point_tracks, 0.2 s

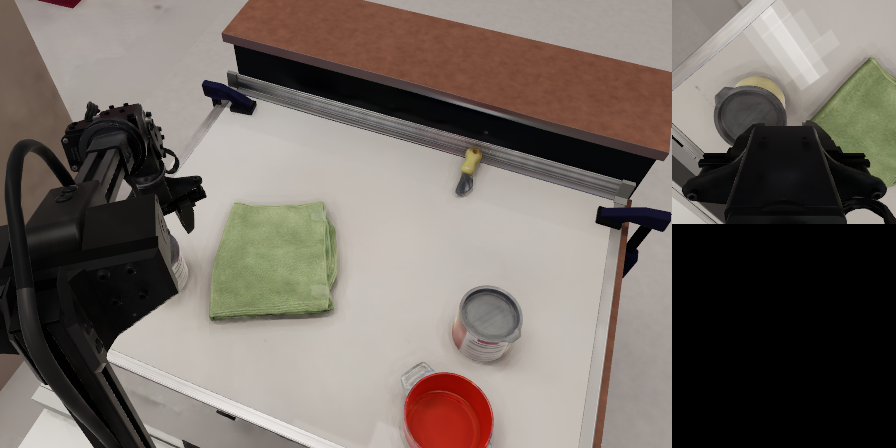R -188 4 633, 1 58 82, 86 -42 29, 31. Camera 607, 0 -58 -82
0: (137.2, 154.8, 0.535)
1: (147.0, 236.9, 0.626)
2: (189.8, 217.6, 0.641)

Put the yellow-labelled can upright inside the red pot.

0: (141.5, 167.4, 0.548)
1: (150.6, 245.5, 0.639)
2: (192.2, 226.4, 0.654)
